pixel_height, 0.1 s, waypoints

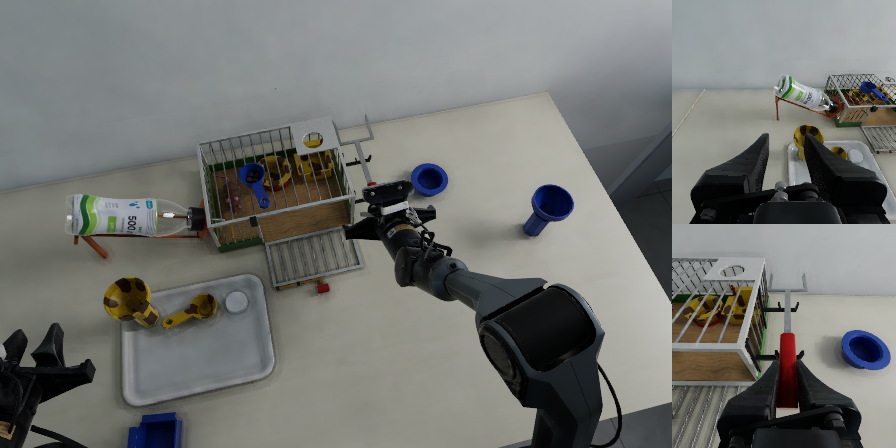R 80 778 457, -20 55 81, 97 -1 24, 18. L -379 605 159, -18 46 87, 98 2 19, 40. Camera 864, 0 88 47, 100 0 0

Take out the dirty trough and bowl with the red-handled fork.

R379205086498500500486 L037338260499499499501
